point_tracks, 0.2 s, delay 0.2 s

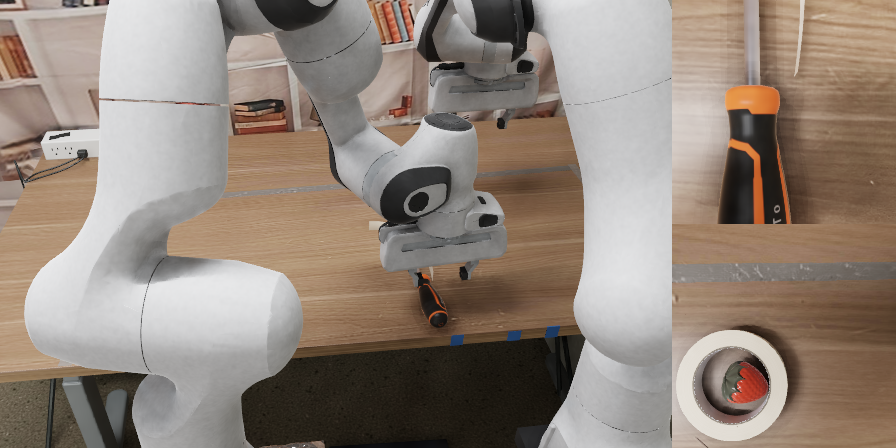R 274 -191 1228, 1 81 59, 99 -8 9, 77. L 175 86 1060, 6 81 58, 99 -13 7, 65. Camera 773, -1 -81 -59
0: (486.9, 64.5, 1.157)
1: (454.4, 126.1, 1.223)
2: (503.6, 122.7, 1.232)
10: (444.4, 216.4, 0.991)
11: (466.8, 272.5, 1.064)
12: (416.4, 279.3, 1.057)

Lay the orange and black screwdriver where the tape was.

0: (486.9, 64.5, 1.157)
1: (454.2, 126.1, 1.223)
2: (503.8, 122.7, 1.232)
10: (441.1, 188.8, 0.946)
11: (464.7, 249.3, 1.022)
12: (404.5, 254.6, 1.013)
